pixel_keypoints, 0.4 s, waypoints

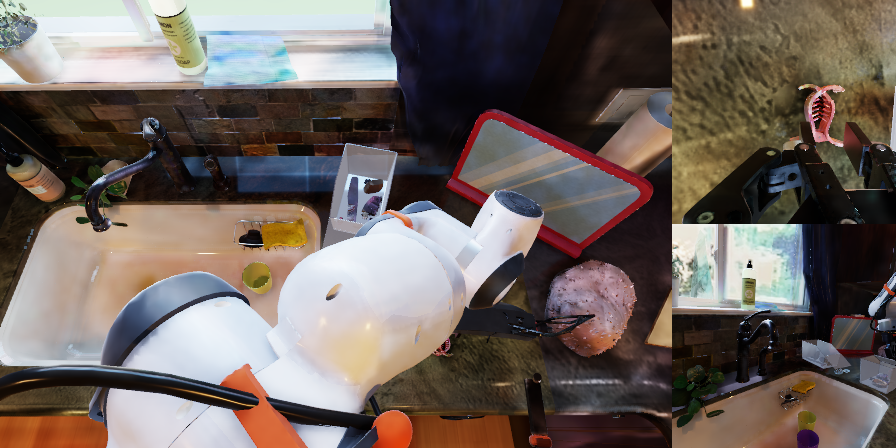R 231 214 778, -7 71 70, -99 -12 2, 29. Camera 850, -1 -47 -88

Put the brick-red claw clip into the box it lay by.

R623627541623677536591671537
